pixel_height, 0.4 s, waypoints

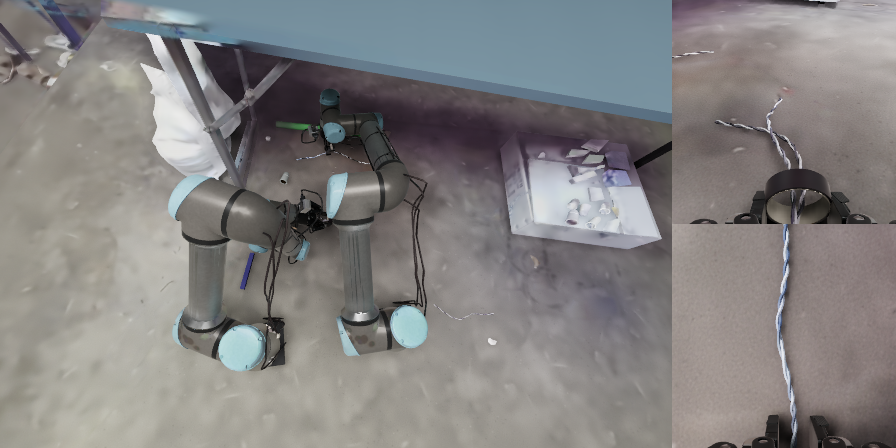R 14 1051 834, 0 100 0, -27 0 96, 24. L 17 1044 472, 81 57 13, 16 0 -99, 44. Camera 1068, 5 92 40, 100 -5 0

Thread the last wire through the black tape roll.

R328151014500500500476 L327219023501500500461
